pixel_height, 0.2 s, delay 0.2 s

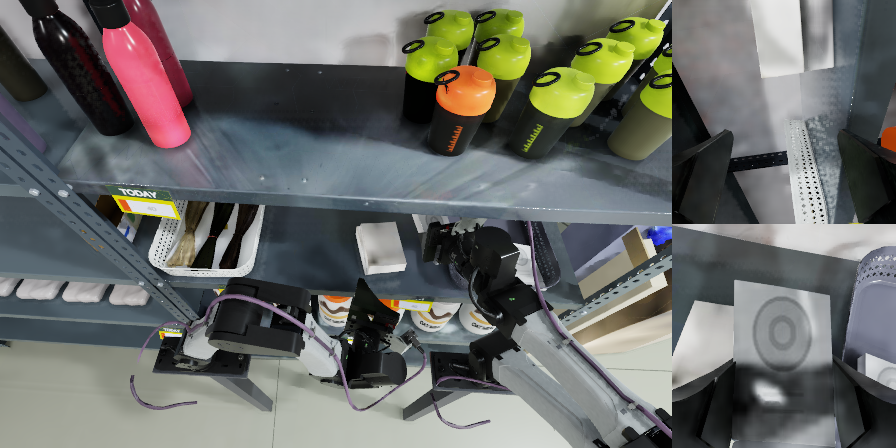R 230 664 427, -25 28 93, 97 5 25, 67. L 57 761 320, 24 9 97, -11 99 -7, 87. Camera 820, 0 83 56, 100 0 0

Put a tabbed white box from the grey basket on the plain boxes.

R411236127489511500459 L337301073498513491501
